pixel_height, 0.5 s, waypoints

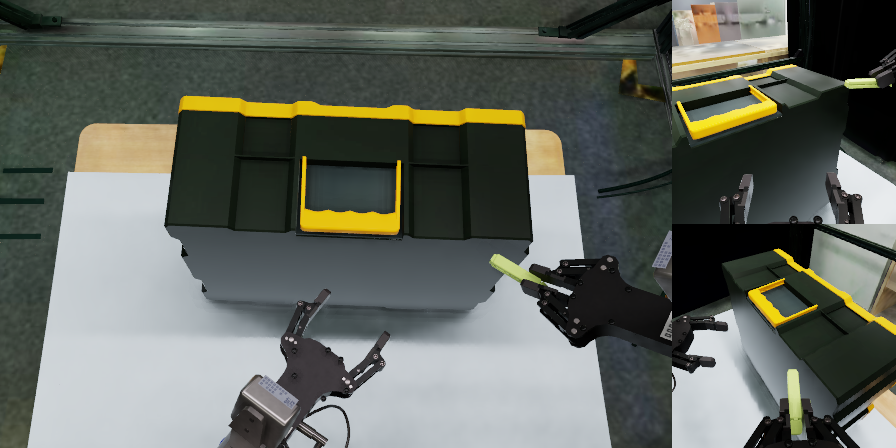R 217 643 193, -75 47 47, 54 1 84, 11. L 36 702 164, 59 10 80, 81 0 -59, 69. Camera 978, 3 93 36, 100 -3 0

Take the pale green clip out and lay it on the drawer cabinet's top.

R533224358500512499493 L351322277500500500501
